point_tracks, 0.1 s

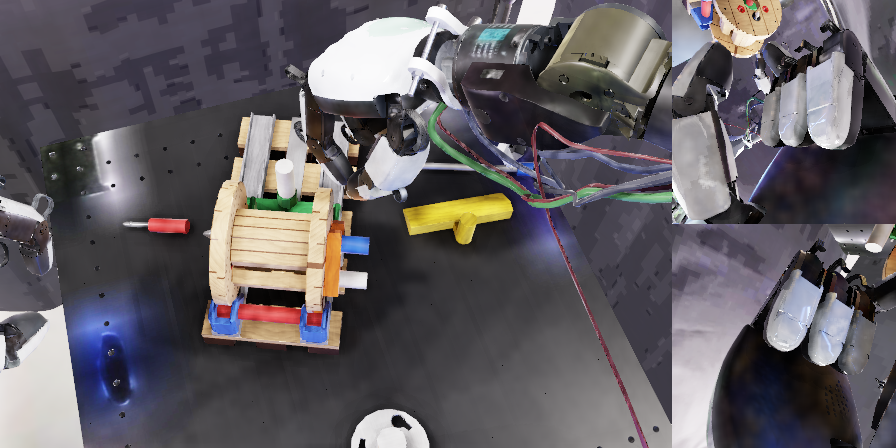R 9 -32 658, -47 78 42, 64 63 -44, 0, tips 34 82 66, 33 57 71, 25 75 6, 39 75 -6, 52 74 -22. L -213 48 565, 62 21 76, 4 -97 23, 25, tips 23 -94 69, 22 -42 71, 23 -72 9, 39 -70 -3, 56 -67 -12. Camera 698, 0 -49 -87
0: (422.6, 60.0, 0.607)
1: (339.7, 178.3, 0.662)
2: (355.4, 193.1, 0.653)
3: (0.034, 0.082, 0.066)
4: (0.033, 0.057, 0.071)
5: (0.025, 0.075, 0.006)
6: (0.039, 0.075, -0.006)
7: (0.052, 0.074, -0.022)
10: (-148.6, 263.2, 0.474)
11: (38.9, 260.6, 0.570)
12: (30.5, 324.2, 0.559)
13: (0.023, -0.094, 0.069)
14: (0.022, -0.042, 0.071)
15: (0.023, -0.072, 0.009)
16: (0.039, -0.070, -0.003)
17: (0.056, -0.067, -0.012)

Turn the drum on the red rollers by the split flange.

0: (394.7, 50.6, 0.603)
1: (330.2, 173.9, 0.667)
2: (343.9, 187.8, 0.656)
10: (-148.5, 263.1, 0.474)
11: (39.4, 256.4, 0.570)
12: (29.9, 328.6, 0.559)
13: (0.023, -0.093, 0.069)
14: (0.022, -0.042, 0.070)
